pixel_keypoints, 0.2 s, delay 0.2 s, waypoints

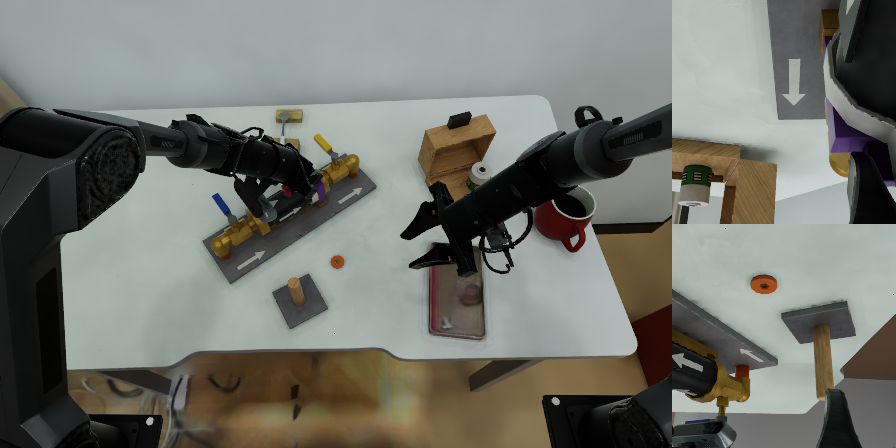R 120 38 633, -63 47 61, 17 86 -48, 45. L -48 -95 771, 52 5 85, -59 -69 41, 26. Camera 728, -3 -48 -87

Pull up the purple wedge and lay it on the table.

R645481500572508502584568498 L426379437469396439475407452
